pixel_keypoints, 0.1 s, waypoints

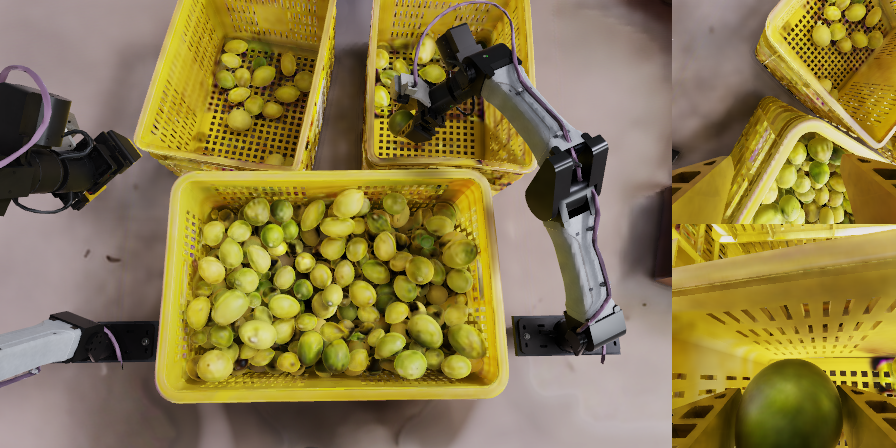R 146 -223 916, -67 29 68, 0 -92 40, 61. L -360 -86 679, 12 -13 98, 79 -59 -17, 69. Camera 1070, 1 -22 -98

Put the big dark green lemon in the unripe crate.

R614307496567368496565327493 L223422500300396500260448500
